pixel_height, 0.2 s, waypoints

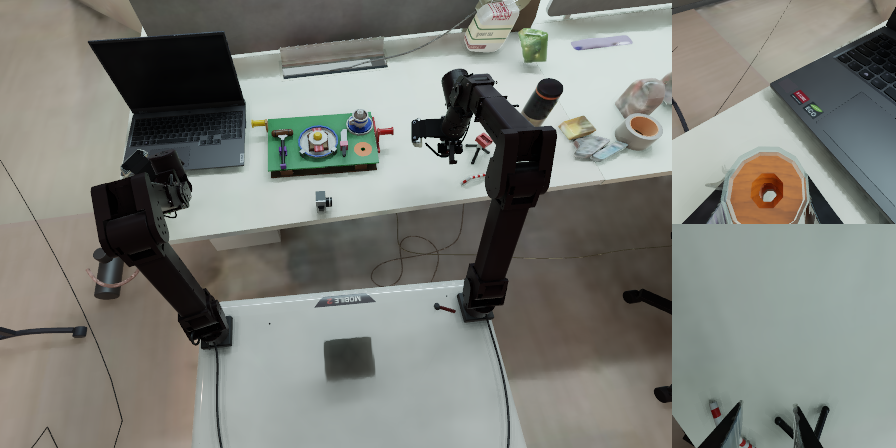R 283 796 645, 3 99 16, 7 -16 98, 31. L -521 825 556, -74 50 44, 50 -1 86, 42. Camera 886, -1 89 46, 100 2 0

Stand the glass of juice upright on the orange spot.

R452153087496491493501 L153177085500506501458
